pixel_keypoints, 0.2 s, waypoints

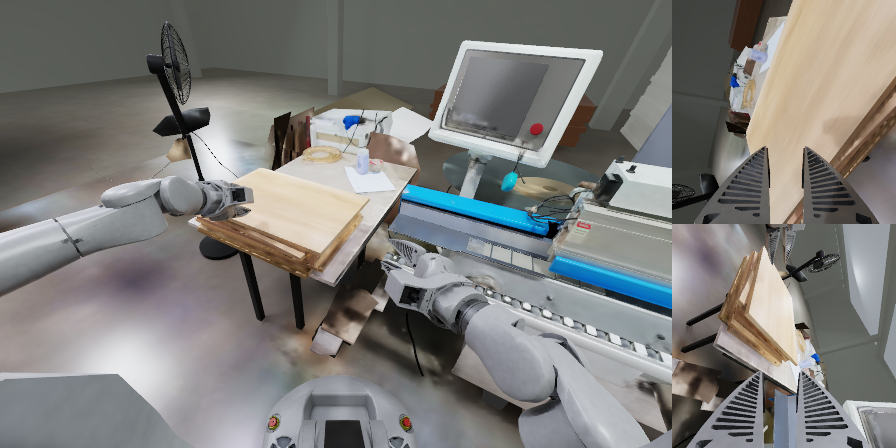R 124 66 611, -29 -27 92, 25 -95 -20, 44. L -276 -68 823, 11 -6 99, 13 99 4, 45. Base. Camera 665, 1 -81 -59

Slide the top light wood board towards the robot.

R579577516545564514553521511 L393462531412483526410448527 B500500500
